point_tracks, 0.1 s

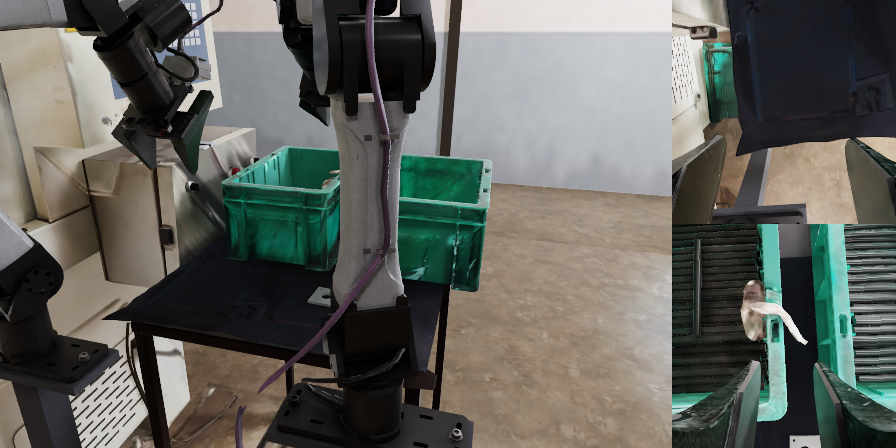R 2 -181 860, 28 23 93, 94 13 -32, 32. L -250 -96 774, 21 57 79, 93 14 -35, 74. Camera 424, -1 -93 -37
0: (314.3, 81.8, 0.748)
1: (322.8, 115.9, 0.868)
2: (351.4, 117.9, 0.852)
10: (130.1, 101.5, 0.679)
11: (197.7, 164.4, 0.758)
12: (147.8, 158.3, 0.791)

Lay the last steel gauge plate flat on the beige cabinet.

0: (338.9, 80.2, 0.722)
1: (342.6, 118.5, 0.841)
2: (373.0, 120.0, 0.825)
10: (160.4, 113.0, 0.684)
11: (224.4, 172.3, 0.767)
12: (171.7, 167.0, 0.796)
